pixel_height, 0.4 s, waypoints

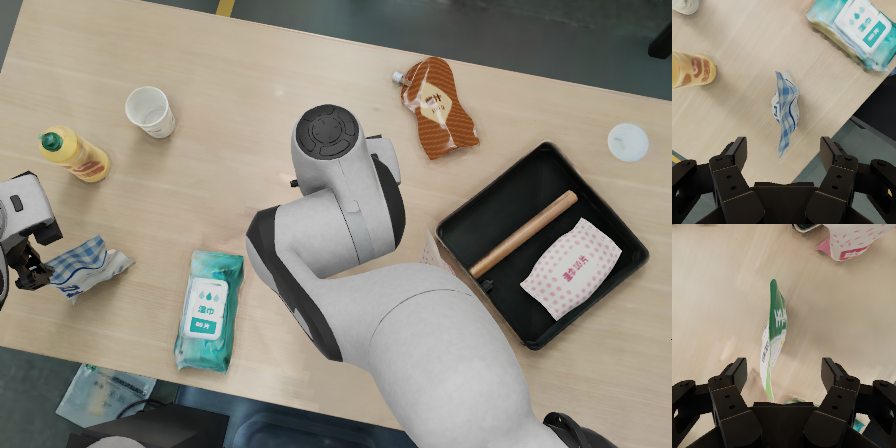R -2 1070 226, 2 100 -5, 22 -5 -97, 66. L -433 1026 157, 0 100 0, 44 0 -90, 66. Camera 1300, 0 98 19, 100 0 0

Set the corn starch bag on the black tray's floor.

R326203224498501502501 L035249273500499500500
